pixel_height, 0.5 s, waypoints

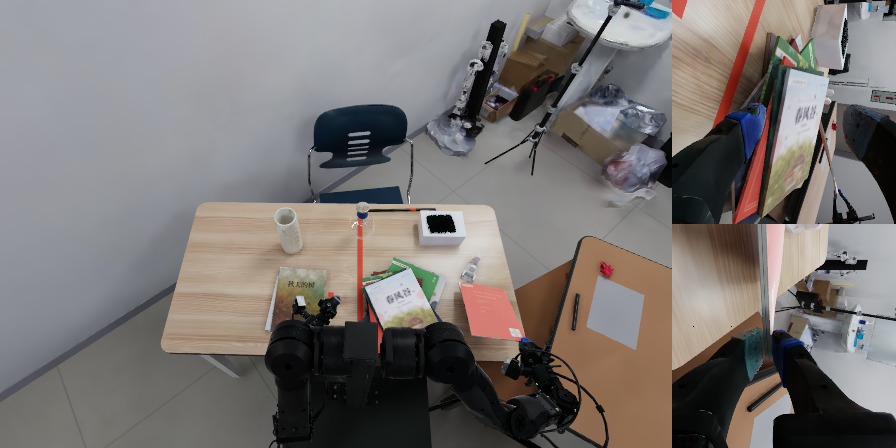R 517 1090 273, -4 47 88, 9 -88 47, 4. L -25 1087 392, 56 38 73, 33 -92 22, 51. Camera 1218, -2 85 53, 100 2 0

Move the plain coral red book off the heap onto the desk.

R519347085489506499496 L336304129500501501499
